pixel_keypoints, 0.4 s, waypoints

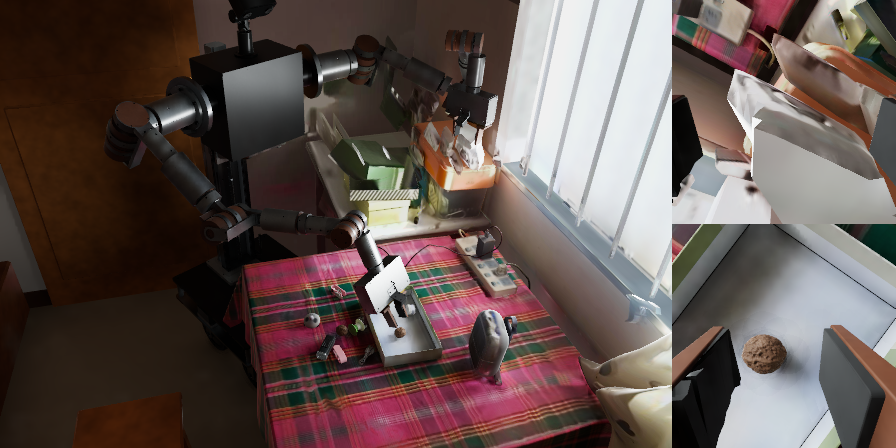R 157 241 1486, 39 87 30, -65 49 -59, 36. L 400 -270 1763, 2 82 58, -69 -41 60, 72. Camera 1117, 0 -83 -56

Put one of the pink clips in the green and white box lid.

R517606463531660470515672480 L635313500
